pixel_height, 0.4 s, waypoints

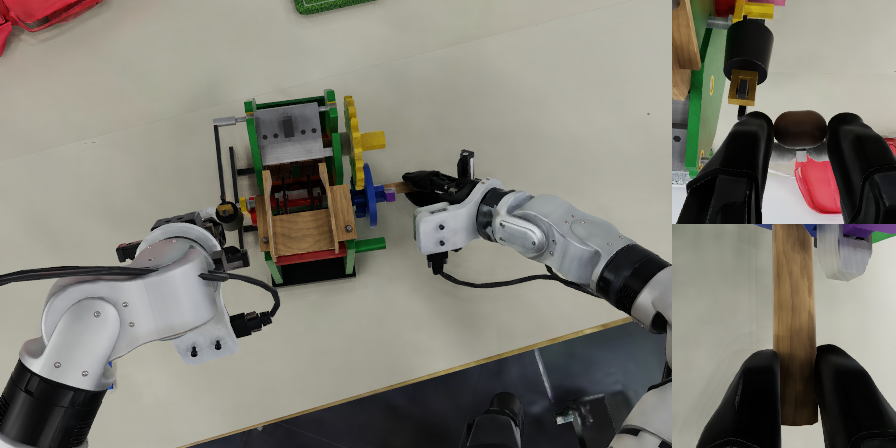R 91 793 253, -71 55 44, -10 -70 70, 14. L -127 619 149, -8 89 45, -97 3 -23, 18. Camera 835, 0 97 25, 100 0 0

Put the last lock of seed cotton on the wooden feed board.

R413186042500500500486 L292200195502512503498
